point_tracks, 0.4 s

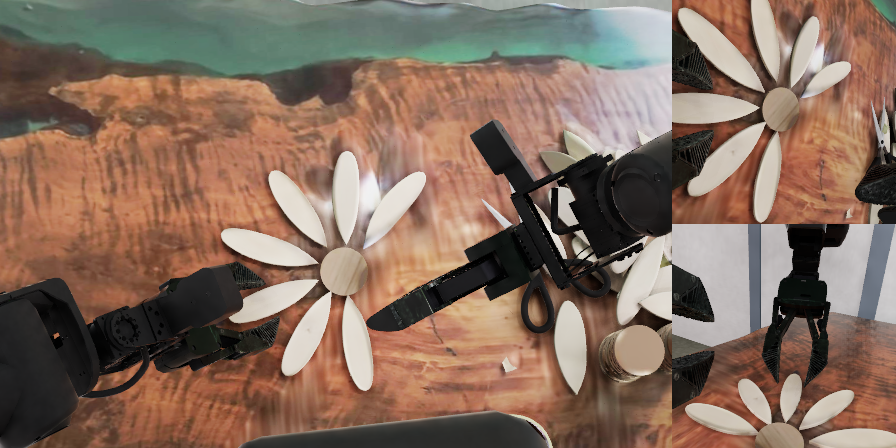R 45 100 1055, -84 45 31, 30 -9 95, 28. L -80 89 1167, 58 -11 81, 39 91 -16, 40. Camera 1187, 0 -16 -99
0: (483.9, 270.5, 1.018)
1: (374.1, 326.5, 1.032)
2: (386.6, 318.0, 1.078)
10: (191.2, 322.7, 1.070)
11: (275.0, 327.5, 1.162)
12: (254.7, 278.8, 1.172)

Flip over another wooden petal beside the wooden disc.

0: (474.7, 269.4, 1.015)
1: (367.3, 329.5, 1.032)
2: (381.1, 319.4, 1.078)
10: (230.3, 365.0, 1.043)
11: (305.1, 341.7, 1.142)
12: (267.3, 302.9, 1.150)
